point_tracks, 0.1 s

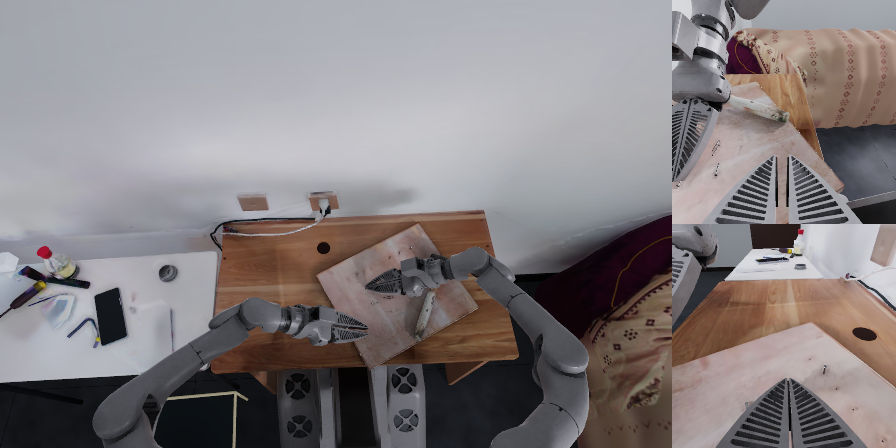R 105 194 1332, -83 27 48, 0 -88 48, 0. L 75 299 1213, 85 24 48, 2 88 -47, 11. Camera 1302, -1 -47 -88
0: (405.9, 279.2, 1.274)
1: (370.3, 290.4, 1.327)
2: (370.1, 284.2, 1.337)
10: (326.1, 325.5, 1.156)
11: (363.2, 336.6, 1.206)
12: (362.7, 325.6, 1.220)

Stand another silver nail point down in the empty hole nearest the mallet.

0: (405.7, 279.2, 1.276)
1: (370.2, 290.3, 1.329)
2: (369.9, 284.1, 1.339)
10: (326.1, 325.5, 1.156)
11: (363.2, 336.8, 1.205)
12: (362.7, 325.3, 1.220)
